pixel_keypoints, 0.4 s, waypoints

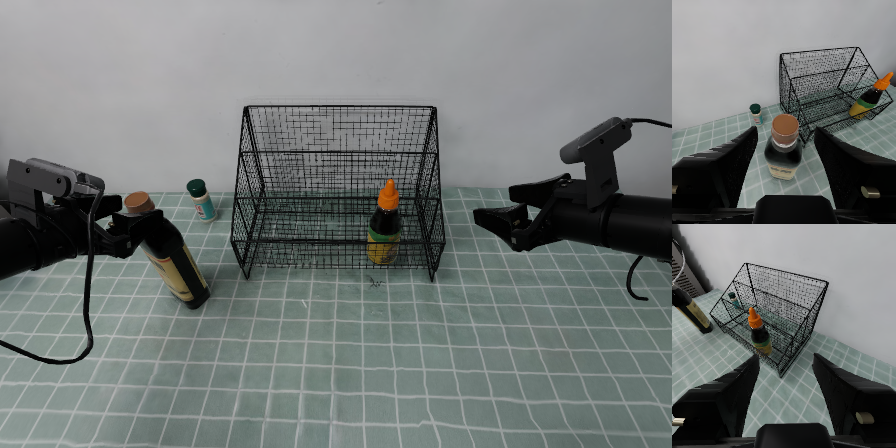R 220 -25 460, -50 -17 85, 81 -44 40, 66. L -274 -17 467, 39 -30 87, 91 28 -31, 70. Camera 553, -2 -69 -73

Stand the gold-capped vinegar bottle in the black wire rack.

R770493500643494498685451502 L211515533320479542294464513
